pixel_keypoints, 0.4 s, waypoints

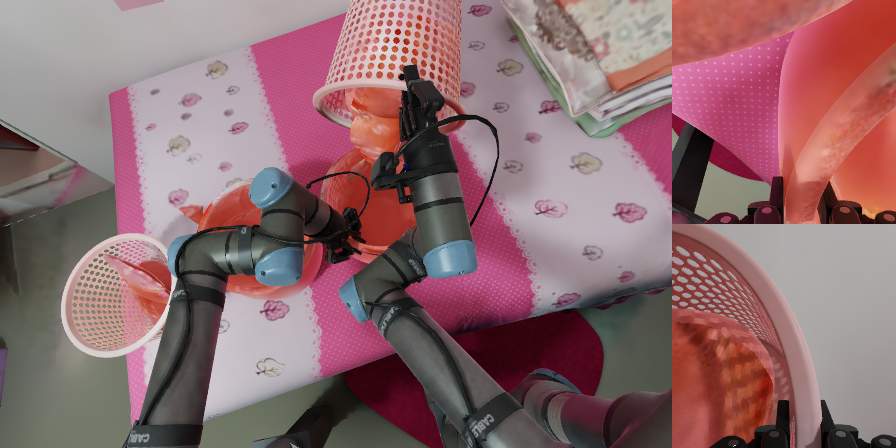R 119 -239 513, -19 -97 13, 9 -15 -99, 19. L 54 53 766, 54 37 76, 37 -91 18, 25. Camera 988, -12 -32 -94

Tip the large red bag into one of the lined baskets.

R585414520567311480571304516 L495507500526518501518547499
